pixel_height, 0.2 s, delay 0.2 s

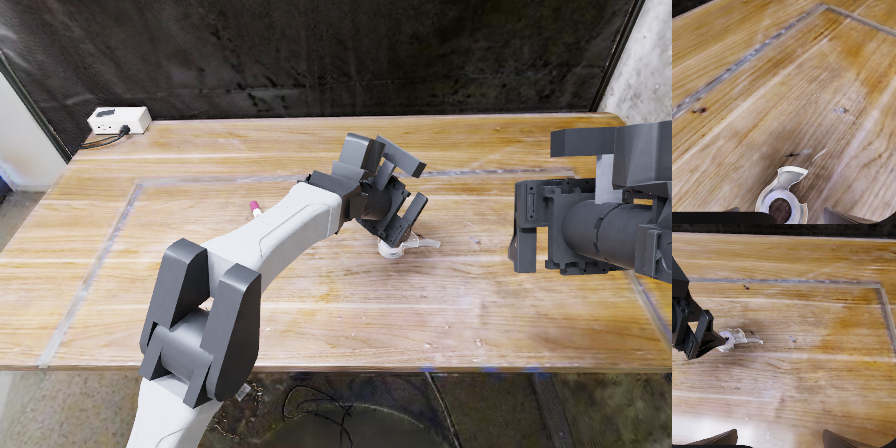R 249 402 316, -3 65 76, 100 0 3, 74. L 87 561 513, 59 63 50, 64 1 -77, 73. Camera 635, -2 73 68, 100 3 0

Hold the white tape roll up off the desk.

R543254233 L392238034496500502500
